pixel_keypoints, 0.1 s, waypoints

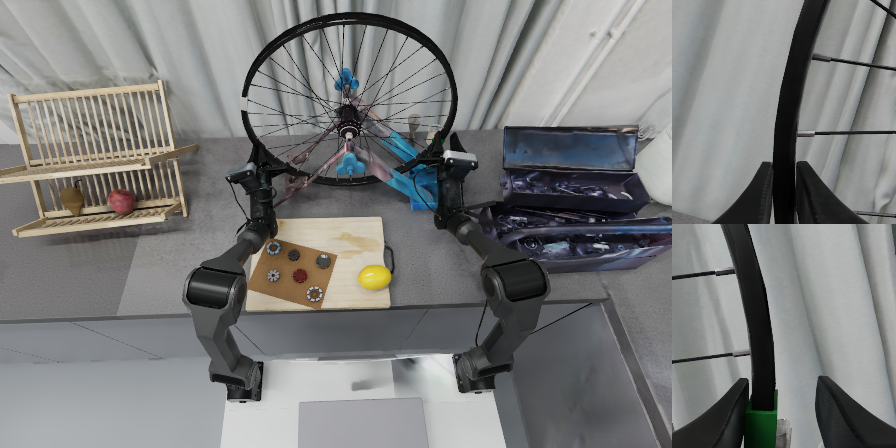R 285 -226 904, 4 -96 28, 98 9 18, 38. L -204 -199 922, -10 -95 30, 95 -18 -26, 11. Camera 904, -2 -51 -86

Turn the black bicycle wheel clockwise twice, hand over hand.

R610433498594367496617371498 L425450499427387500419389498
